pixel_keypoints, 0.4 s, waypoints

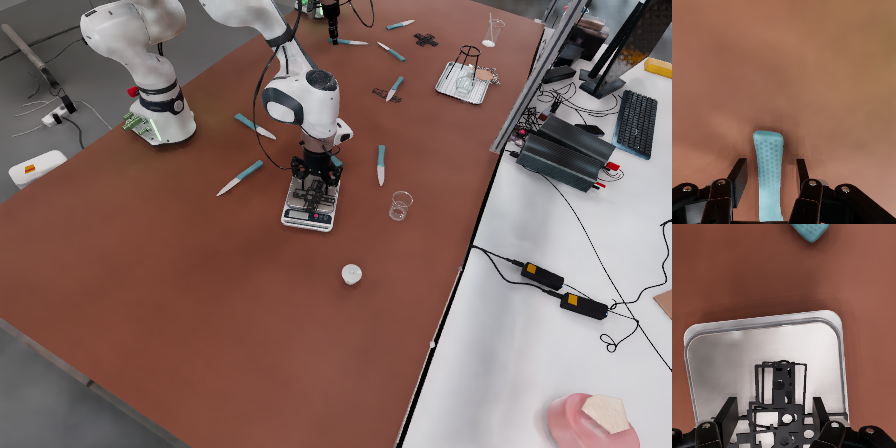R -60 -104 1059, -8 58 81, 97 23 -7, 66. L -3 -845 1646, 13 47 87, 6 -88 47, 46. Camera 848, 8 -59 -81

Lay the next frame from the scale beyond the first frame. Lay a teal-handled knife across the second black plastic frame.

R481402500475445498485449502 L496185500500222493499226506
